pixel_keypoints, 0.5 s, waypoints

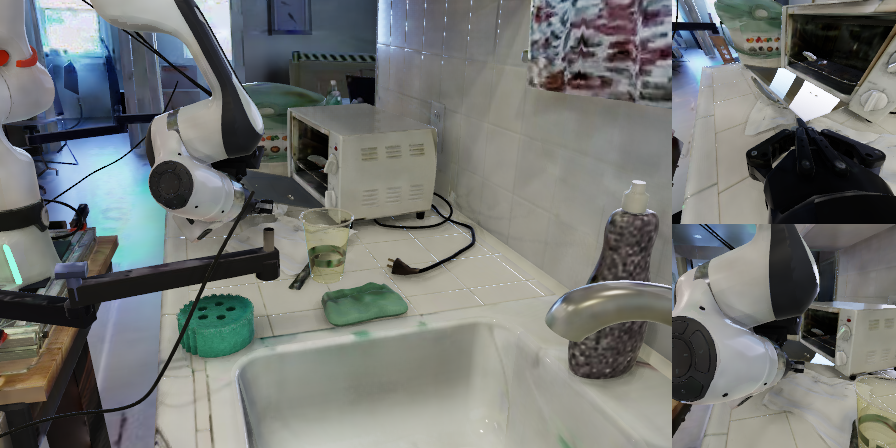R -165 -32 1135, 22 7 97, 97 8 -22, 0. Camera 429, 0 -93 -36

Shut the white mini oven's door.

R400432493425441491431442491
